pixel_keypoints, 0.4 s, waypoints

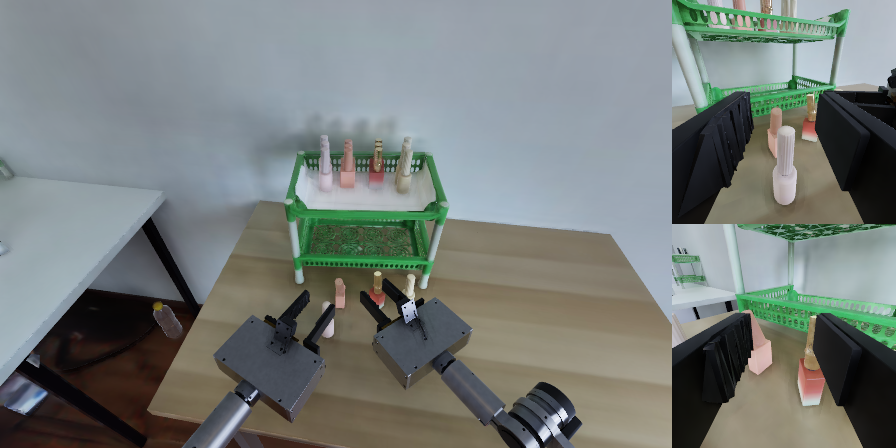R 80 136 621, -53 -49 69, 84 -36 40, 44. L -35 146 560, 53 -54 66, 85 35 -39, 44. Base. Head 0 42. Camera 613, -1 -74 -67

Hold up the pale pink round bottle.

R580684503520636496542611499 L421699501488637486462609491 B500500500
